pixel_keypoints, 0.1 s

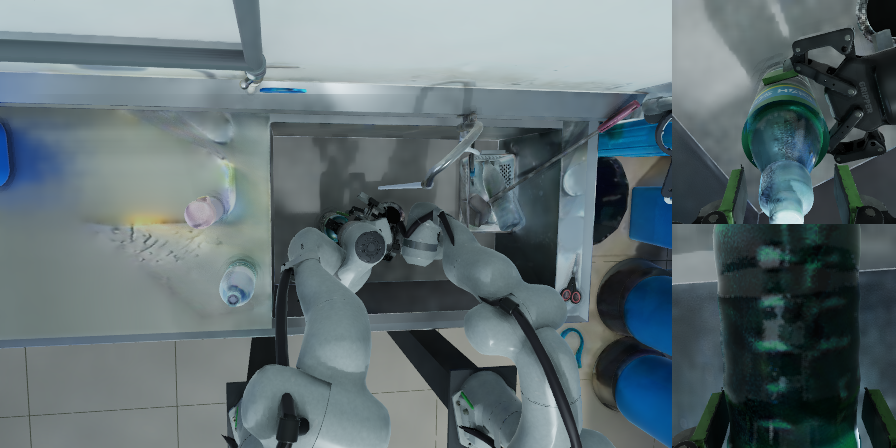R -6 10 1419, -97 -18 16, -17 98 5, 88. L 23 21 1283, -14 -9 99, 86 48 17, 61. Camera 1506, 14 9 -99

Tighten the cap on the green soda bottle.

R535515499500489499496520498 L515519497514517495502506500
